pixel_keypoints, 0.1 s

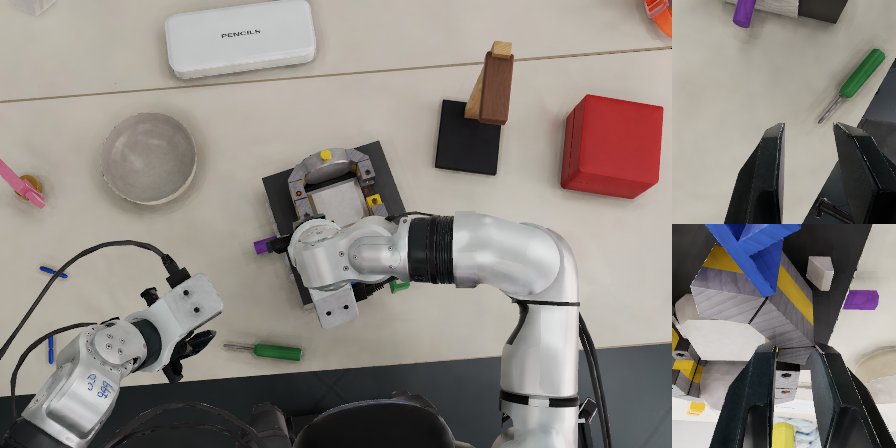R -30 14 860, -12 -12 99, -95 30 -8, 18. L -153 113 820, 41 -6 91, 57 80 -20, 28. Camera 938, 0 -24 -97

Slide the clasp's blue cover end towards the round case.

R486545498487515498465526499 L297681500379675499355620500
